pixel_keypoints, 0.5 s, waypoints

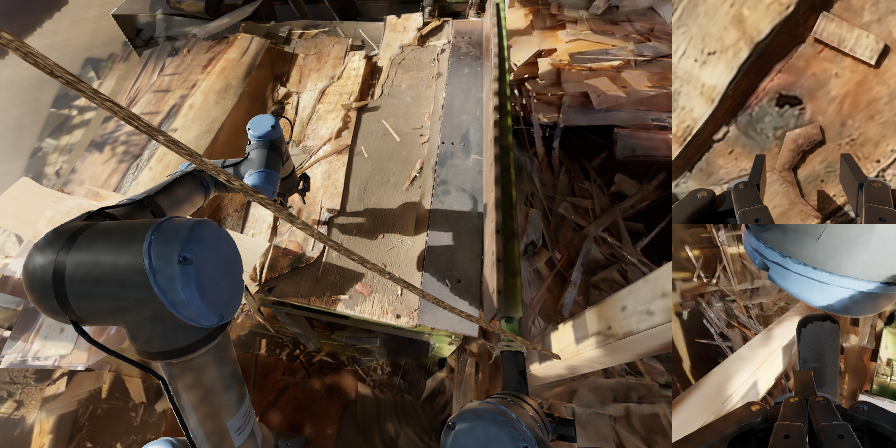R 289 291 507, 54 33 77, -83 10 55, 0. L -124 -54 1000, 12 52 85, 79 -56 24, 52. Camera 861, -12 -51 -85

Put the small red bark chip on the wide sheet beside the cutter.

R678798500693785503682782498 L494484408508507420492530417
